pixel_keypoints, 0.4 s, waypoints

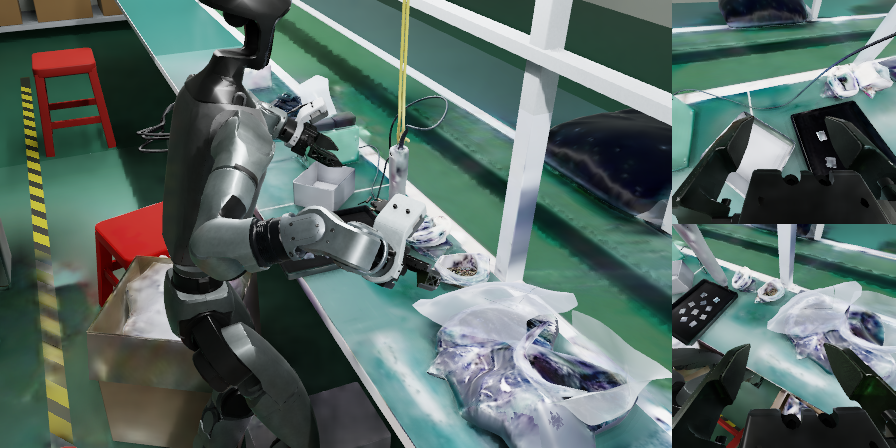R 103 66 976, 48 21 85, 77 36 -52, 82. L -1 -143 1450, 85 42 31, 9 47 -88, 82. Camera 746, 0 -86 -51

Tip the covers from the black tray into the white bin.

L454382474505442480496416482
